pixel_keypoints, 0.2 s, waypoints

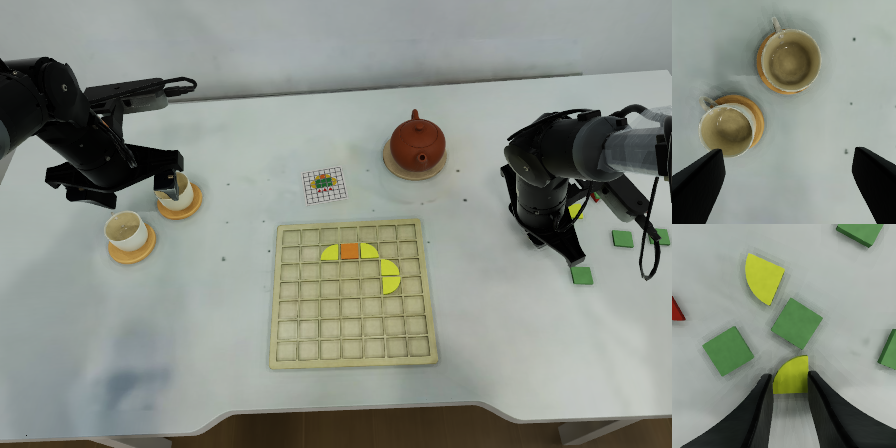R 295 13 698, 32 42 85, 35 78 -52, 24. L -264 -41 652, 8 38 92, 99 -12 -4, 83. Camera 630, -7 -53 -84

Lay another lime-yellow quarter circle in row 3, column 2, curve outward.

R704442465693492467706518474 L259386500346448500270462500
